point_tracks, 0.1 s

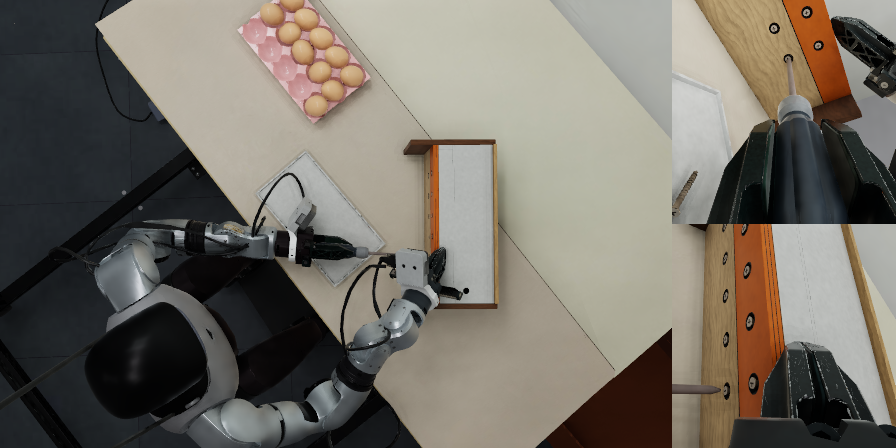R 184 51 1090, 47 -71 53, 81 11 -57, 0. L 19 46 1148, 100 8 5, 1 38 -92, 26. Camera 1221, 0 -4 -100
0: (413.8, 306.6, 1.026)
1: (436.2, 252.4, 1.096)
2: (446.7, 254.0, 1.085)
10: (281.2, 243.7, 1.142)
11: (346.8, 254.3, 1.126)
12: (346.1, 243.8, 1.169)

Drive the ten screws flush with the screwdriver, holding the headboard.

0: (412.0, 307.5, 1.037)
1: (432.6, 254.9, 1.110)
2: (443.1, 256.4, 1.099)
10: (282.8, 243.9, 1.143)
11: (348.2, 251.6, 1.139)
12: (347.9, 247.0, 1.158)
